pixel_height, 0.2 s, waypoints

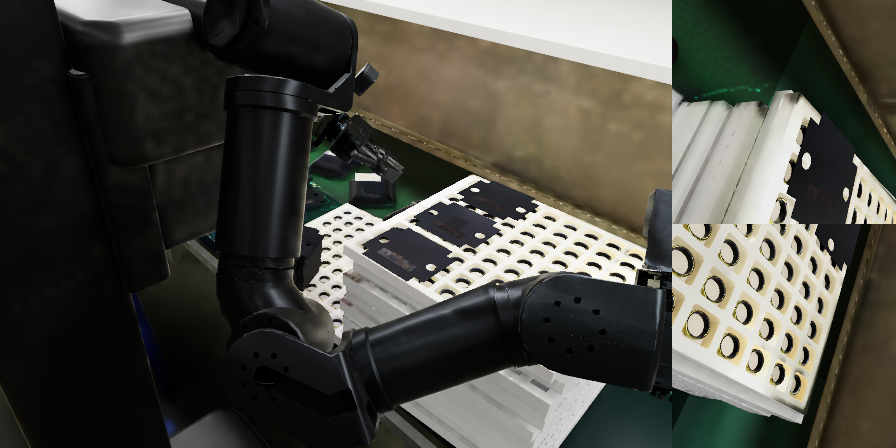R 339 445 500, 27 57 78, 94 2 -33, 107. L 107 481 929, 80 57 -20, -25 1 -97, 12. Camera 707, 0 54 84, 100 0 0

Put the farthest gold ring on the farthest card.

L379176202499497500501
